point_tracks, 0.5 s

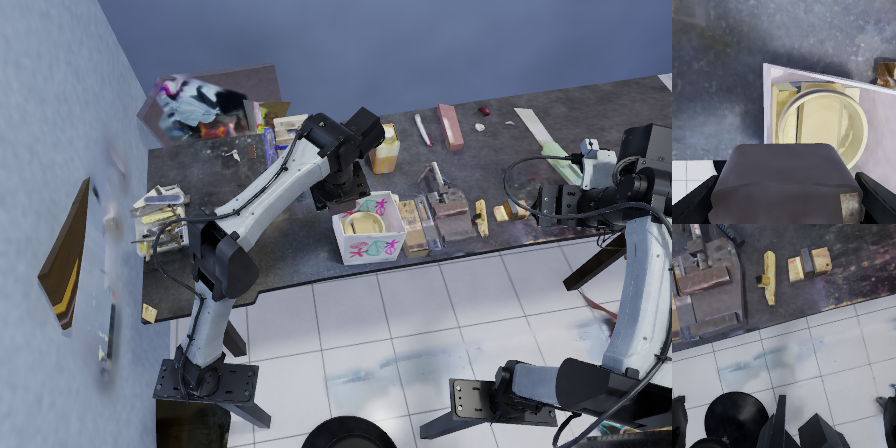R 403 -22 730, 1 4 100, 100 7 -1, 98. L 9 -53 872, 6 31 95, 95 -30 4, 64. Camera 927, 0 -51 -86
0: (608.5, 206.1, 0.610)
1: (530.6, 209.0, 0.730)
2: (597.6, 213.9, 0.729)
10: (337.4, 175.2, 0.758)
11: (359.5, 193.2, 0.873)
12: (321.5, 204.9, 0.870)

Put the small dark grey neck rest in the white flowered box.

0: (608.4, 206.0, 0.610)
1: (530.5, 208.9, 0.730)
2: (597.6, 213.8, 0.729)
10: (354.6, 172.8, 0.758)
11: (367.9, 193.8, 0.871)
12: (347.9, 197.5, 0.873)
